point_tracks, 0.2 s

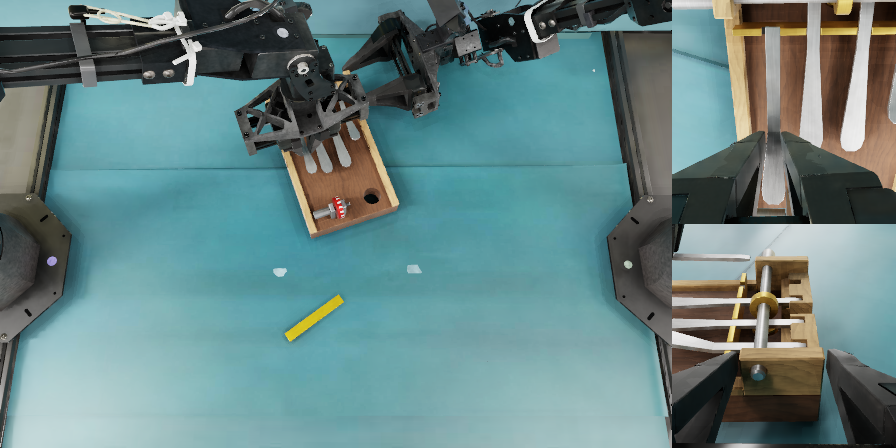R 30 -204 721, -94 34 3, -32 -91 28, 45. L -42 -104 661, -1 29 96, 94 -32 11, 7. Camera 685, 0 -28 -96
0: (435.2, 54.1, 0.717)
1: (364.3, 101.7, 0.712)
2: (349.5, 64.6, 0.730)
10: (299.2, 96.7, 0.546)
11: (314.2, 142.3, 0.662)
12: (294.7, 148.5, 0.659)

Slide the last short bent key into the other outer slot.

0: (435.3, 54.0, 0.717)
1: (359.2, 88.8, 0.718)
2: (354.6, 77.1, 0.724)
10: (301.6, 96.5, 0.551)
11: (313.1, 142.9, 0.667)
12: (299.1, 147.7, 0.664)
